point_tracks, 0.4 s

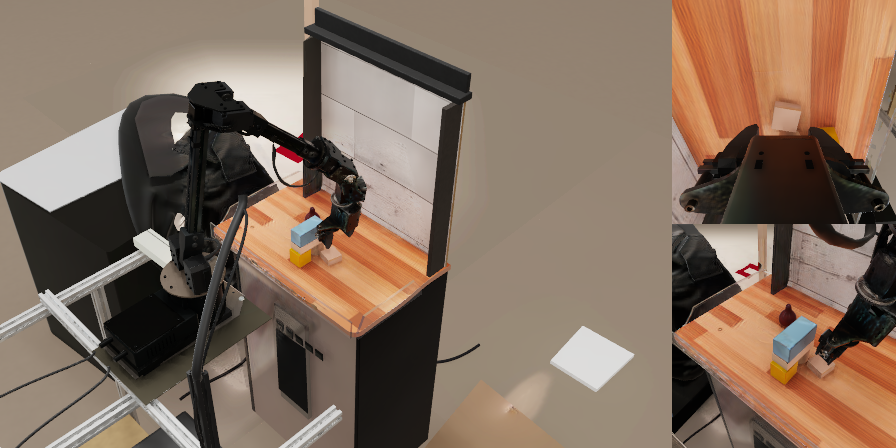R 1 20 1408, -10 65 75, -76 44 -48, 44. Camera 975, 0 -78 -63
0: (343.4, 189.3, 1.318)
1: (349.7, 227.1, 1.423)
2: (323.0, 242.9, 1.393)

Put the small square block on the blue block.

0: (342.3, 196.9, 1.328)
1: (349.6, 234.8, 1.432)
2: (320.5, 248.0, 1.405)
